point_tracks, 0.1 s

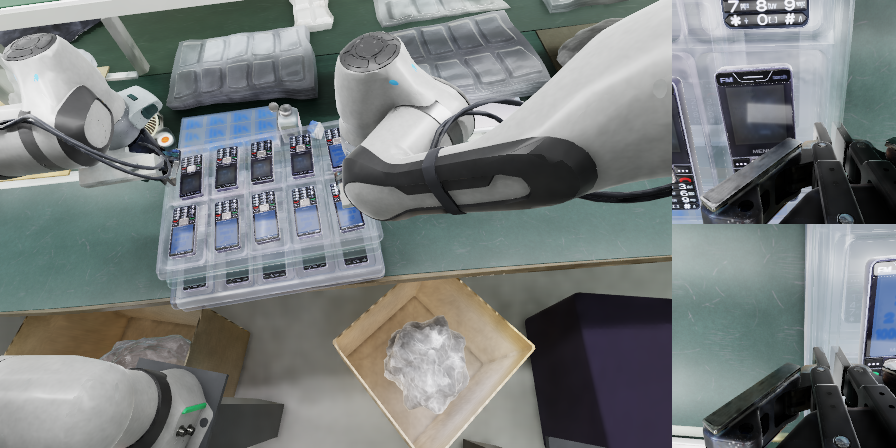R 69 -63 689, 9 38 92, -99 16 3, 10. L -375 -98 753, 8 40 91, -99 17 1, 10. Camera 705, -9 -47 -88
0: (369.4, 161.2, 0.578)
1: (376.6, 192.3, 0.688)
2: (362.2, 194.8, 0.689)
10: (135.9, 148.2, 0.643)
11: (162.8, 181.6, 0.753)
12: (175.7, 179.4, 0.753)

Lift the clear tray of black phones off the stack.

0: (369.0, 157.6, 0.574)
1: (373.1, 190.7, 0.684)
2: (363.5, 192.3, 0.684)
10: (133.0, 145.7, 0.637)
11: (162.3, 179.3, 0.746)
12: (171.1, 177.8, 0.746)
